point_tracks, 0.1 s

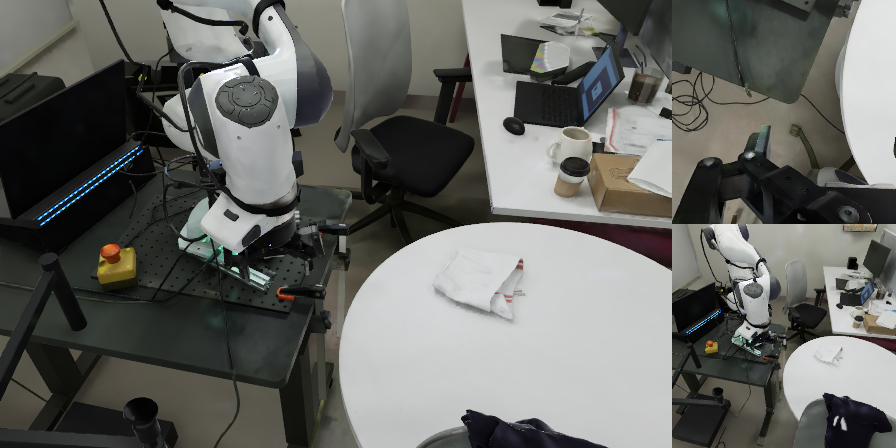R -91 79 868, 2 63 78, 99 -11 7, 84. Camera 984, -1 -77 -64
0: (269.3, 226.8, 0.775)
1: (244.2, 278.8, 0.865)
2: (310.9, 270.7, 0.872)

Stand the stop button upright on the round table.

0: (211.6, 246.0, 0.777)
1: (195.1, 289.2, 0.875)
2: (260.3, 293.6, 0.867)
